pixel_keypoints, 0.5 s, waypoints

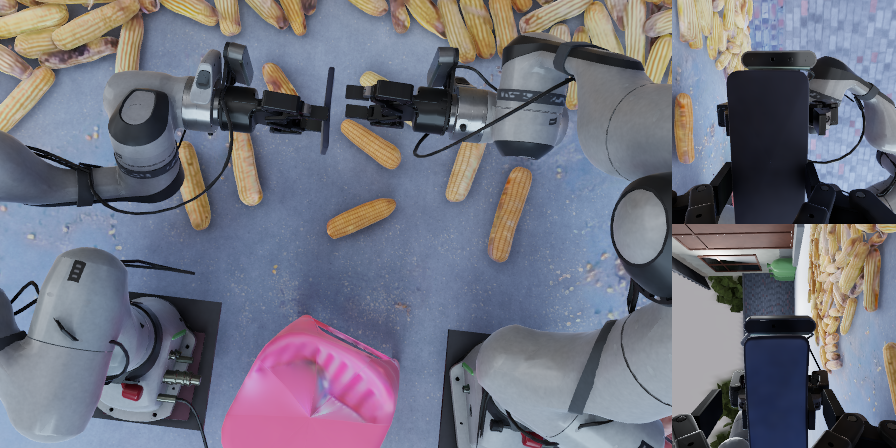R 17 -203 1026, -99 -12 2, 0 16 99, 84. L -20 -172 1025, 99 12 -1, 0 -15 -99, 61. Camera 1304, 0 -15 -99

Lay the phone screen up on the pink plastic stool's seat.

R569326502497296499498330504 L416332500487339519488351481
